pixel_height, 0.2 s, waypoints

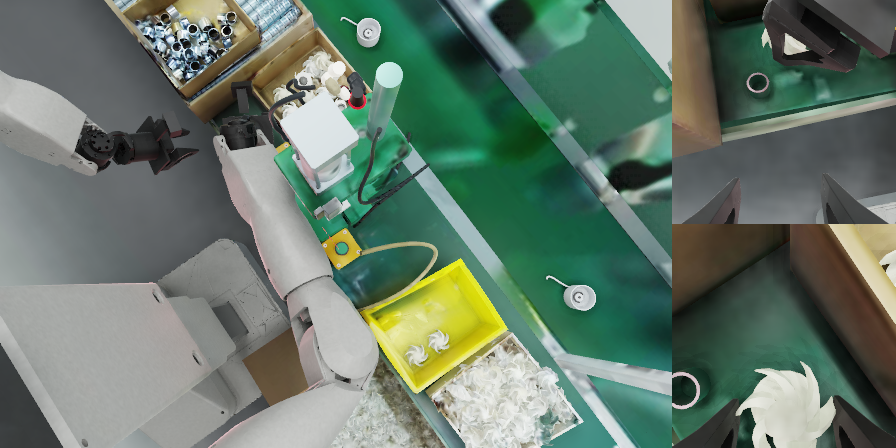R -196 1092 345, -4 91 42, 100 0 8, 51. L -329 1045 295, 62 73 29, 42 0 -91, 45. Camera 1117, -1 99 11, 100 1 0

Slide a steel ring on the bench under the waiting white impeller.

R253127024497500500459 L189143072500500501501
